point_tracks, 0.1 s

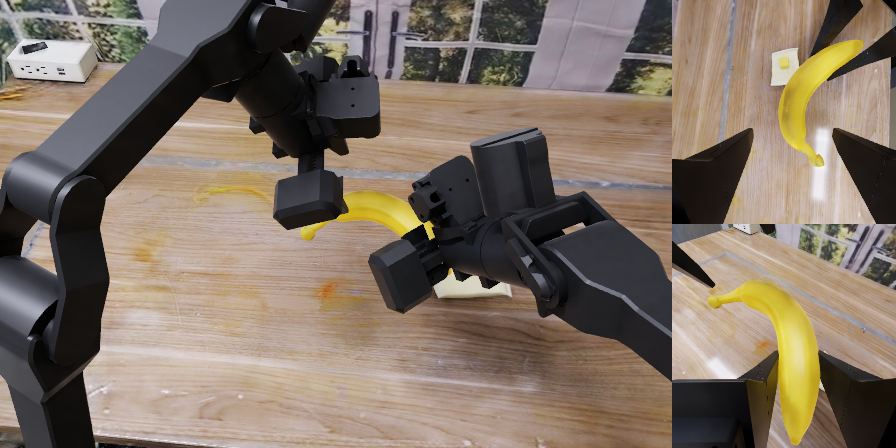R 93 13 672, -40 -8 91, 83 -45 33, 29. L 4 -51 660, 43 46 78, -1 86 -51, 74. Camera 702, 0 -66 -75
0: (489.8, 248.3, 0.563)
1: (403.1, 246.0, 0.664)
2: (438.3, 225.7, 0.680)
10: (284.5, 108.8, 0.567)
11: (339.0, 213.8, 0.636)
12: (339.7, 142.3, 0.684)

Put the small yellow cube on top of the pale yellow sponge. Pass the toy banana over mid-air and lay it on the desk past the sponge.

0: (489.8, 248.2, 0.562)
1: (413.7, 239.8, 0.669)
2: (428.1, 231.5, 0.675)
10: (270.4, 82.7, 0.541)
11: (328.4, 195.7, 0.610)
12: (330.5, 122.2, 0.658)
